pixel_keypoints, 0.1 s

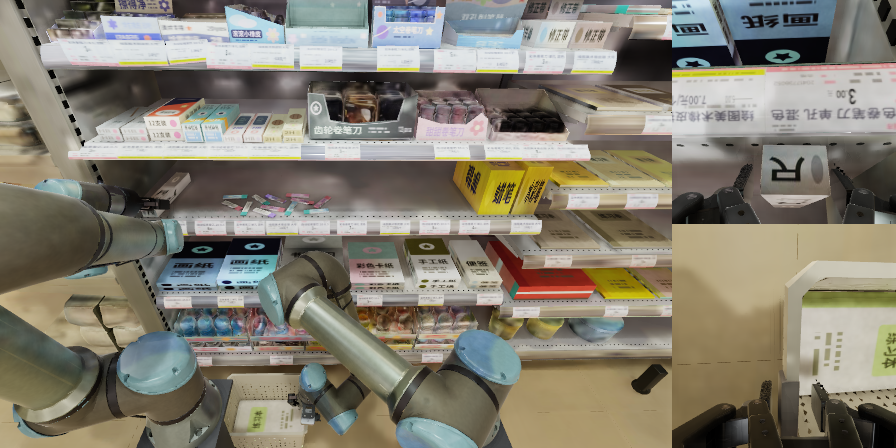R -105 643 1123, -14 68 72, -99 -10 -10, 35. L -513 -55 901, 3 -3 100, -100 -3 3, 64. Camera 1316, 1 -82 -57

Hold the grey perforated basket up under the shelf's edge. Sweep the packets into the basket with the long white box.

R473756500473771498468770502 L291469500313470499328472501
